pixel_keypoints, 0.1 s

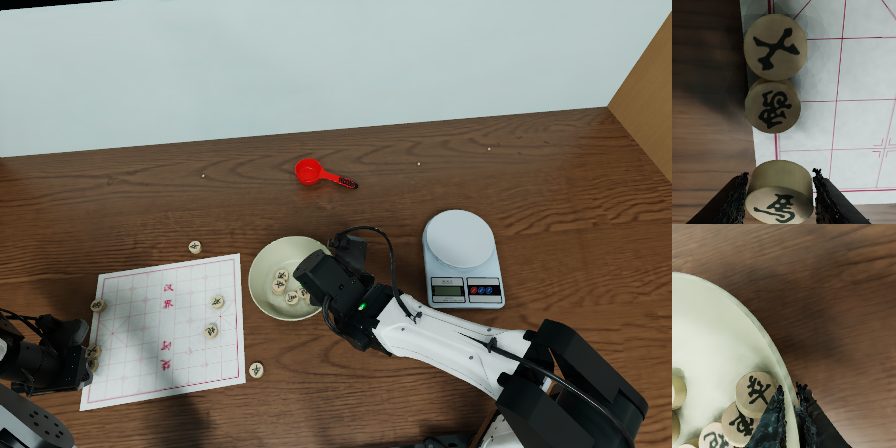R -1 95 766, -14 -20 97, 98 14 17, 8. L -467 279 737, 3 49 87, 99 -11 3, 26. Camera 813, -2 -50 -87

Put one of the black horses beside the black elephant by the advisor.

R509610500494573501505576499 L201715502257732501235735502
